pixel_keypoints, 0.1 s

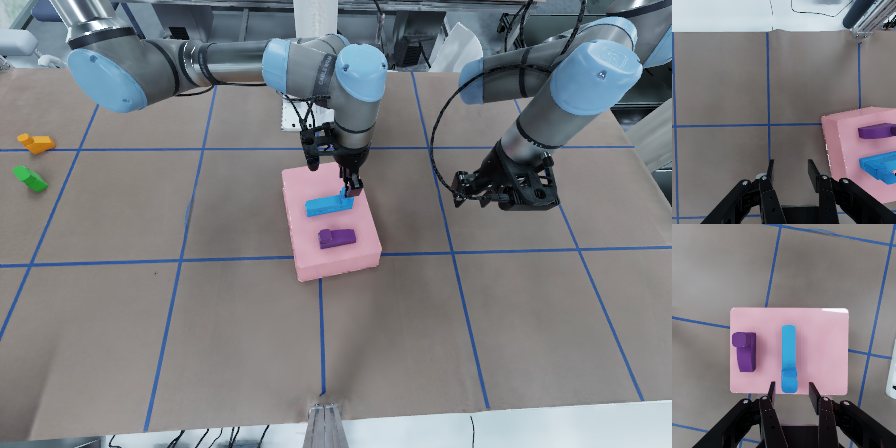R 25 -97 689, -4 42 91, -22 -89 40, 54. L 290 -49 607, -5 42 91, -100 1 -6, 54. Camera 789, 5 -42 -91

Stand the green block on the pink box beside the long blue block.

R514394496515462494507422499 L666417500616467500651466500
